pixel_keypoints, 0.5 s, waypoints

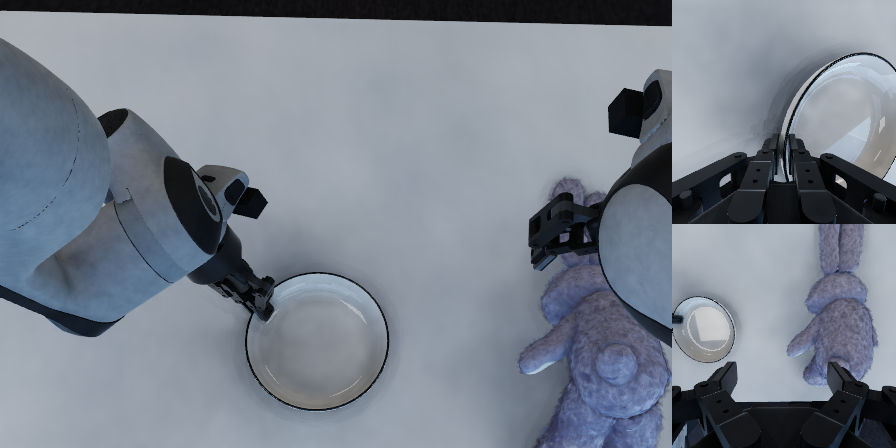R 230 40 642, -15 43 89, 98 20 7, 82. L -100 105 898, 39 59 70, 79 18 -59, 9. Camera 880, 0 -45 -89

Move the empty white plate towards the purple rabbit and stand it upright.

R820476502694547502803582502 L374542501435627495408614507
